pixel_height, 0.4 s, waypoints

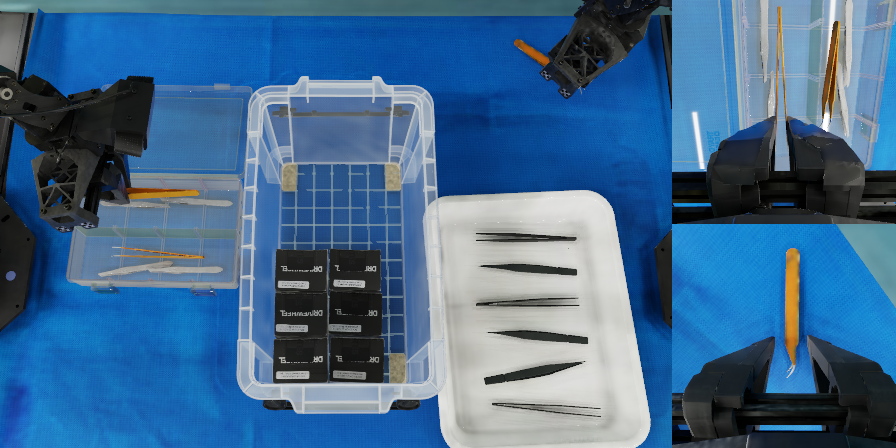R 288 739 442, -15 98 14, 68 -1 74, 27. L -250 705 259, 31 94 -16, -1 -16 -99, 7. Camera 766, -1 95 30, 100 1 0

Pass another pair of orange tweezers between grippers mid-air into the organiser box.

R564073011499500500499 L130211030497500501493
